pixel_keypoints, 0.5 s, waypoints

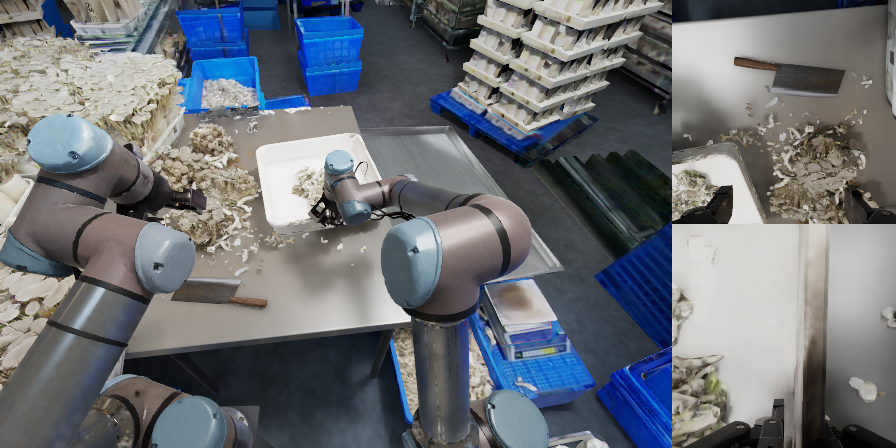R -10 -12 1106, -7 48 87, 25 85 -45, 15. L -336 -30 689, -3 22 98, -100 0 -3, 88. Camera 917, 1 -65 -76

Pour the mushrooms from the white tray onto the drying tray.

R499466501497491498497498504
